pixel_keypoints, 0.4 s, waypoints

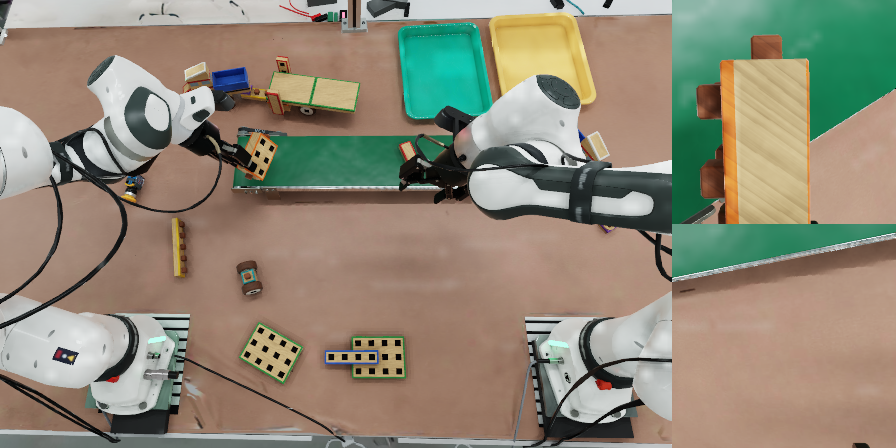R 174 -65 846, -37 33 87, 91 31 27, 83. L -214 -138 943, 52 34 78, 77 21 -60, 44. Camera 1024, -4 -31 -95

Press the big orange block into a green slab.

R608411510555438512593460507 L417406493464440480459438461
